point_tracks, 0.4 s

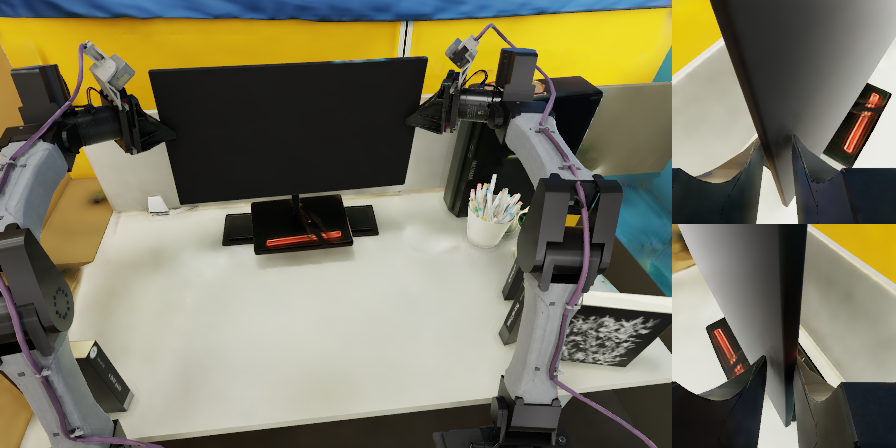R 152 -214 843, -92 -20 34, 39 -59 70, 19. L -316 -176 788, 71 -36 61, 69 55 -48, 20. Camera 772, 0 -73 -69
0: (475.3, 123.3, 0.802)
1: (410.3, 120.4, 0.829)
2: (415.4, 112.2, 0.856)
10: (97.4, 145.0, 0.715)
11: (170.9, 134.1, 0.778)
12: (160.2, 124.6, 0.798)

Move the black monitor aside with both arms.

0: (470.0, 126.5, 0.816)
1: (407.8, 122.0, 0.853)
2: (410.6, 117.9, 0.867)
10: (106.9, 149.2, 0.740)
11: (174.4, 137.2, 0.811)
12: (169.1, 132.9, 0.821)
